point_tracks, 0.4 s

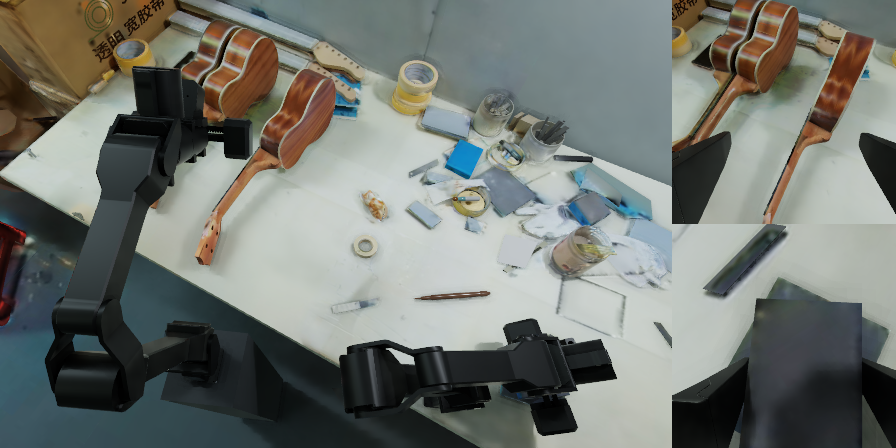R 387 291 758, 46 37 81, 14 87 -47, 65. L -225 -167 698, 4 -38 92, 100 9 -1, 86. Camera 828, 2 -47 -88
0: (535.7, 372.7, 0.661)
1: (530.6, 353.9, 0.778)
2: (547.5, 400.8, 0.738)
10: (180.5, 141.5, 0.587)
11: (238.1, 131.2, 0.697)
12: (178.2, 126.2, 0.699)

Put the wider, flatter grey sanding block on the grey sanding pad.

0: (534.3, 372.6, 0.666)
1: (527.7, 348.6, 0.788)
2: (548.2, 406.8, 0.738)
10: (180.7, 141.5, 0.587)
11: (238.2, 131.2, 0.697)
12: (178.2, 126.2, 0.699)
